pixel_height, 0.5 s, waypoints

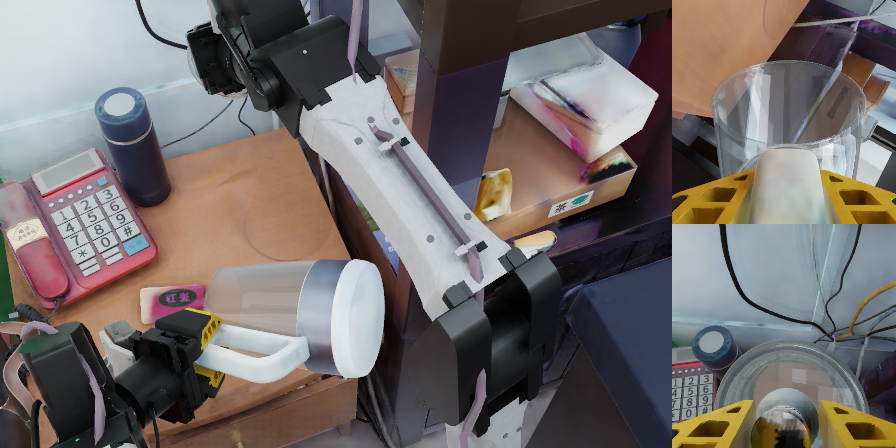R -111 564 599, -35 58 74, 90 0 43, 30. L -132 770 365, 54 39 75, -13 -84 53, 26. Camera 916, 0 83 55, 100 0 0

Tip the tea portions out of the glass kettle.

R228044352499499499470 L203277211519504555474
